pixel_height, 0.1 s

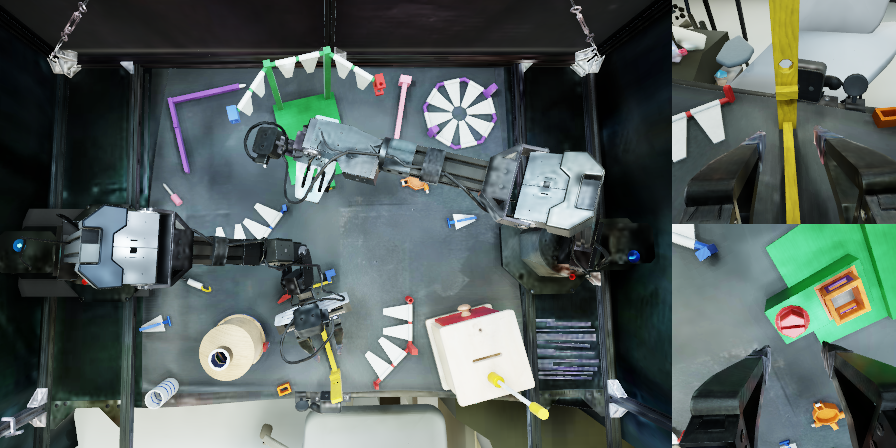R -11 761 171, 0 100 0, 26 0 97, 39. L 1 811 -191, 29 28 -92, -95 2 -30, 37. Camera 857, 2 100 9, 100 -2 0

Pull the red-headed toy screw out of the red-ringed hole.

R322174084500500500499 L328353047500500500499
